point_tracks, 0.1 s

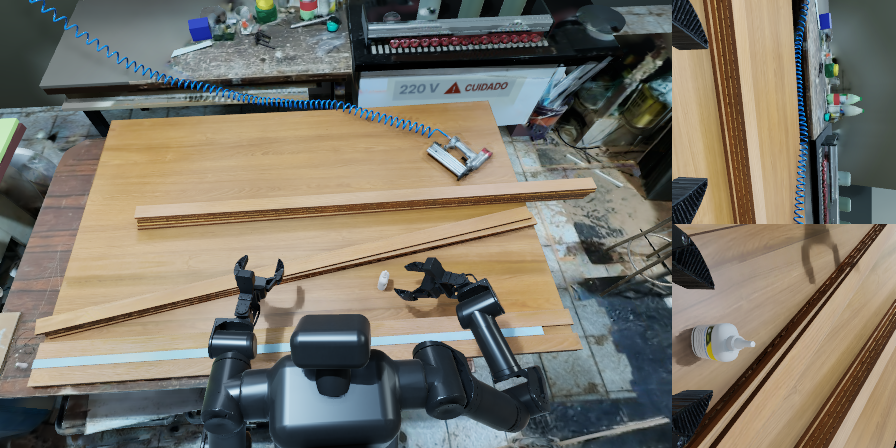R 229 196 1376, -69 0 72, 45 -78 43, 88. L -245 111 1326, 12 -68 72, 99 10 -6, 105. Camera 1424, 0 -50 -87
0: (430.1, 283.1, 1.290)
1: (394.8, 292.4, 1.353)
2: (406.3, 266.8, 1.400)
10: (254.9, 284.6, 1.240)
11: (282.3, 258.6, 1.322)
12: (246.3, 254.7, 1.330)

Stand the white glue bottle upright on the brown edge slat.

0: (430.3, 283.5, 1.295)
1: (395.5, 294.2, 1.356)
2: (406.0, 268.2, 1.405)
